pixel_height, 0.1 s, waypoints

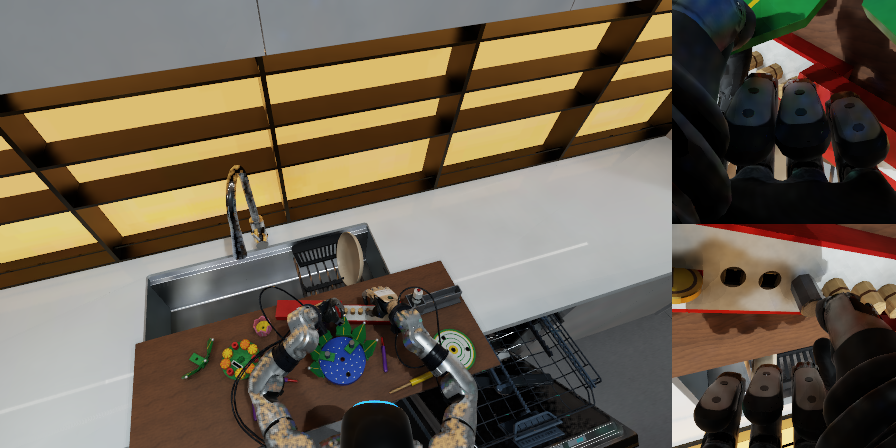R 86 962 455, -51 86 -8, 28 8 -96, 18, tips 14 -91 142, 11 -119 140, 12 -90 92, 28 -90 92, 44 -95 87. L 13 916 395, 68 63 -36, 7 44 89, 4, tips -4 104 130, -7 119 129, 0 97 84, 14 99 85, 28 102 82. Camera 1038, -1 78 63, 100 1 0

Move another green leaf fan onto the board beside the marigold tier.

R368308077499500500503t500499500i500501500 L343320123500499500497t500499500i500501500
